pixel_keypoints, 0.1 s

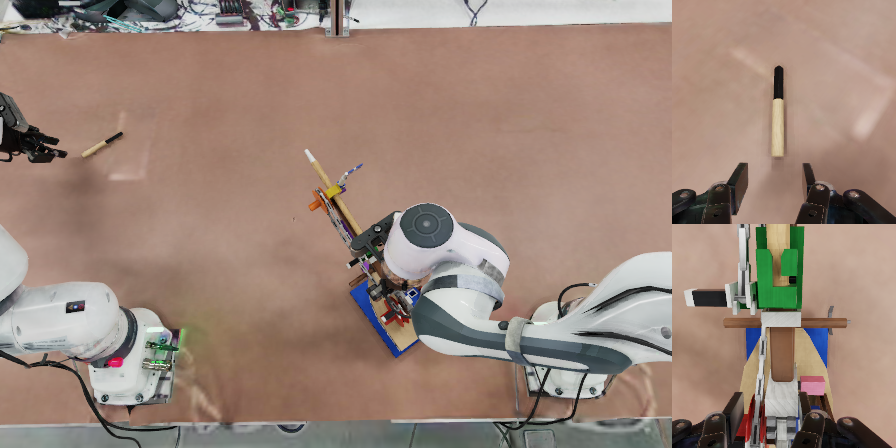R 122 134 862, -1 39 92, 81 -54 23, 47. L -770 -209 1102, 37 1 93, 63 73 -26, 45. Camera 1042, -1 -34 -94

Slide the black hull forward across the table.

R566569516546600518568577514 L175374500228397501220378499
